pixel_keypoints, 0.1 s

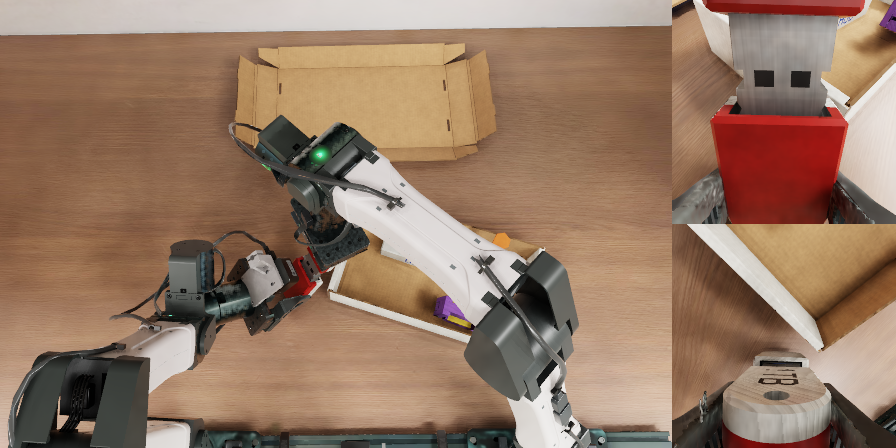R -12 33 785, -4 40 92, 46 82 -34, 46. L -65 95 869, 78 -15 61, 44 83 -35, 52. Camera 886, -1 -35 -94

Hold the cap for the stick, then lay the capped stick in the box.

R489482507479513503497560507 L392625507461611520452587504
